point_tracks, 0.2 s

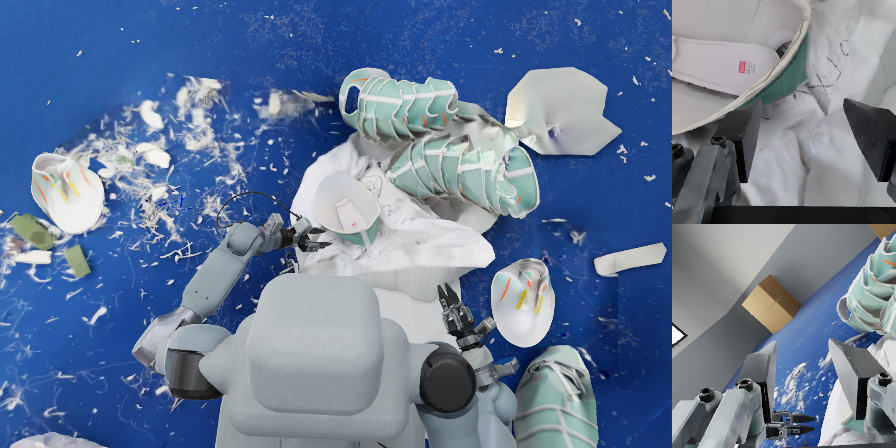R 277 165 1095, -37 -90 24, 66 -7 74, 36. L -32 45 1399, 78 1 63, 44 72 -55, 53. Camera 1517, 1 -33 -94
0: (464.3, 332.7, 1.066)
1: (438.5, 290.0, 1.074)
2: (448.9, 286.0, 1.116)
10: (295.6, 238.3, 1.323)
11: (330.9, 245.9, 1.379)
12: (321.5, 229.7, 1.419)

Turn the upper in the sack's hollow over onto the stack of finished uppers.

0: (461.9, 336.1, 1.067)
1: (438.0, 293.0, 1.069)
2: (447.2, 288.8, 1.112)
10: (300.7, 231.4, 1.336)
11: (335.5, 241.6, 1.387)
12: (327.6, 225.2, 1.428)
